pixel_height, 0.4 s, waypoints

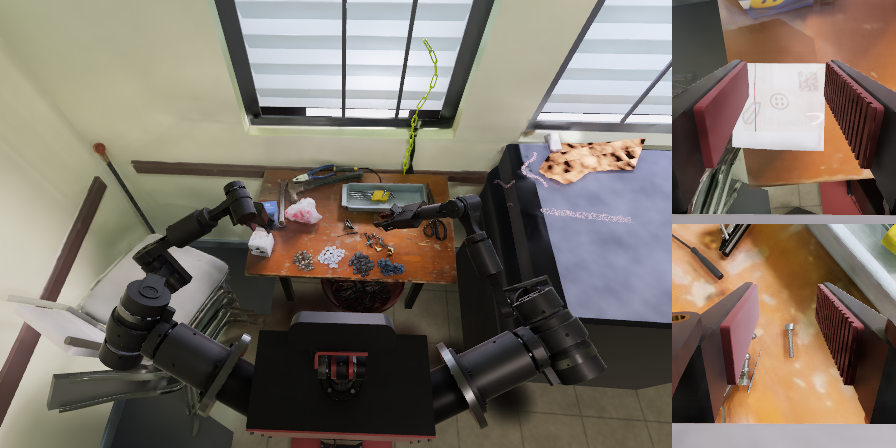R 151 1205 750, -52 77 37, 59 1 81, 35. L -283 1158 688, 0 97 23, 98 4 -17, 46. Camera 1271, -1 85 52, 100 1 0

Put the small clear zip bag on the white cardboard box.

R380222051499500500502 L261231101500500500498
